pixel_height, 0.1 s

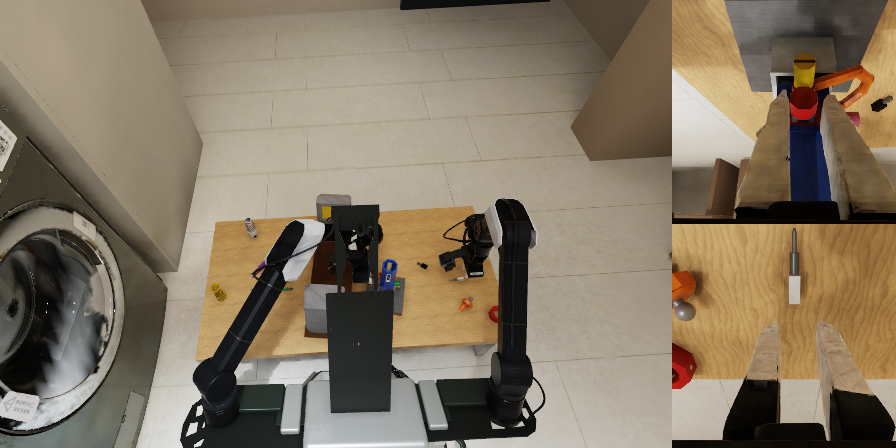R 391 1119 557, -1 100 0, -7 0 100, 21. L 70 1064 515, 29 96 -6, 19 1 98, 21. Camera 1439, -2 83 56, 100 3 0

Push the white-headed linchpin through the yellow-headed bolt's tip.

R466272318501500500499 L369277375500500500499
